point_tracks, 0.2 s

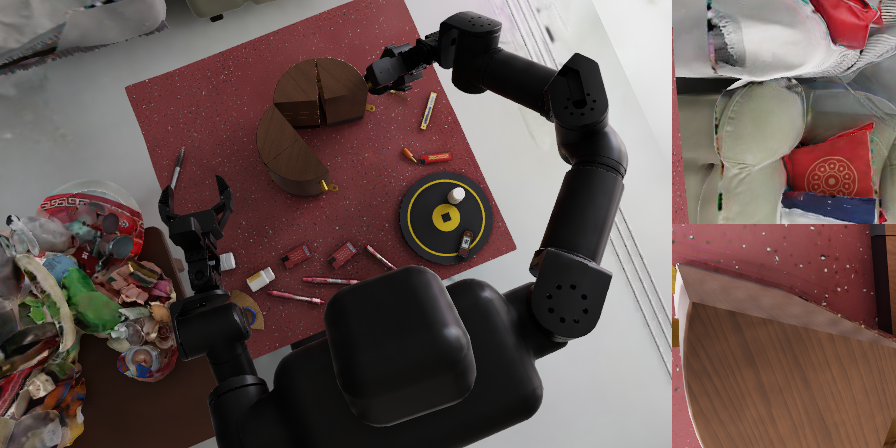R 86 -329 1252, -48 10 87, -41 -90 -13, 14. L -294 -98 1100, -21 -89 40, 98 -22 2, 94. Camera 1349, 0 -13 -99
0: (402.5, 65.8, 1.147)
1: (375.4, 90.7, 1.254)
2: (369.5, 77.2, 1.250)
10: (199.6, 228.8, 1.053)
11: (220.7, 170.7, 1.101)
12: (166.3, 182.5, 1.099)

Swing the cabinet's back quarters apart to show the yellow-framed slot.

0: (398.2, 48.3, 1.150)
1: (370.8, 74.0, 1.255)
2: (366.5, 66.5, 1.252)
